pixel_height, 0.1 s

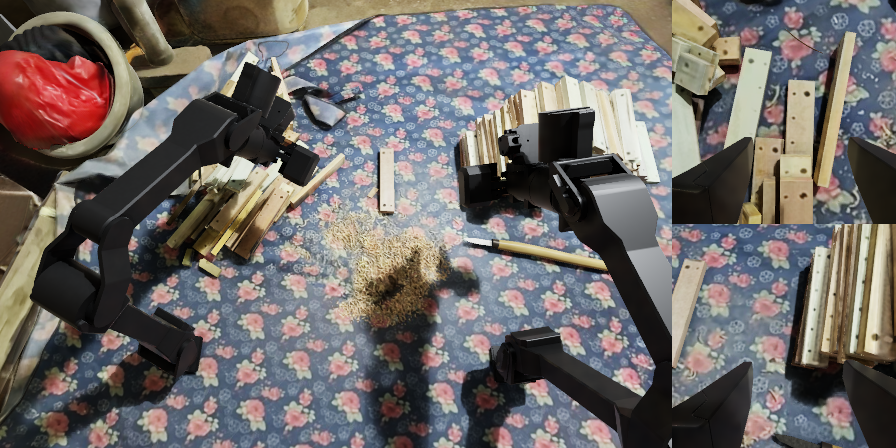R 270 585 328, -9 80 60, 99 0 14, 45. L -113 635 405, 24 89 39, 85 0 -52, 49. Camera 781, -1 93 38, 100 1 0

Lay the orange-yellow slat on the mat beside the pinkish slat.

R504176203502501500501 L309163110490515507501
